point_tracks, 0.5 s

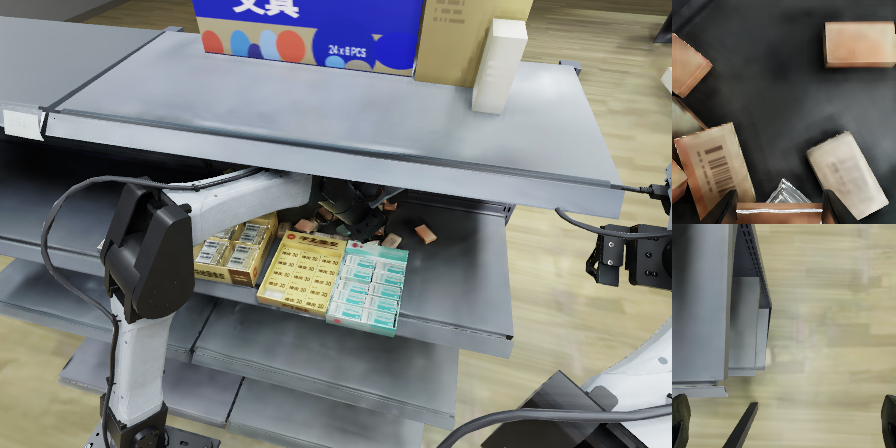R 374 60 457, 14 24 96, 97 17 -18, 98. L 79 7 737, 50 36 79, 48 64 -60, 40. Camera 557, 0 -69 -72
0: (721.1, 257.6, 0.342)
1: (585.2, 263.2, 0.468)
2: (691.4, 281.7, 0.447)
10: (347.0, 203.4, 0.643)
11: (384.1, 237.4, 0.719)
12: (367.7, 218.0, 0.755)

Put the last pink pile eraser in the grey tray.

0: (721.0, 257.6, 0.342)
1: (585.1, 263.2, 0.468)
2: (691.2, 281.7, 0.447)
10: (325.6, 195.6, 0.614)
11: (379.6, 211.7, 0.683)
12: (366.0, 197.5, 0.711)
